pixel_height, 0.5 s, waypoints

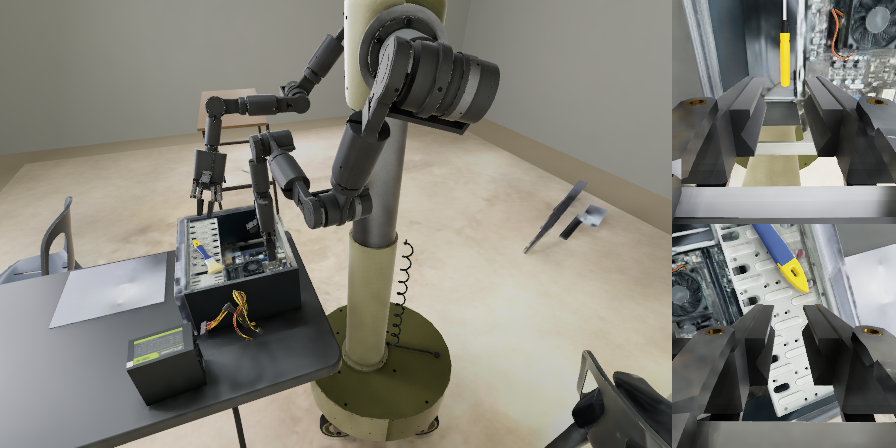R -433 619 975, -18 91 -37, -98 -20 -3, 19. L -200 672 828, 0 100 -1, -33 1 94, 26. Base. Camera 876, 0 56 83, 100 0 0

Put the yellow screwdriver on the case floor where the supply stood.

R205212257500500500501 L269245232500500500501 B500500500
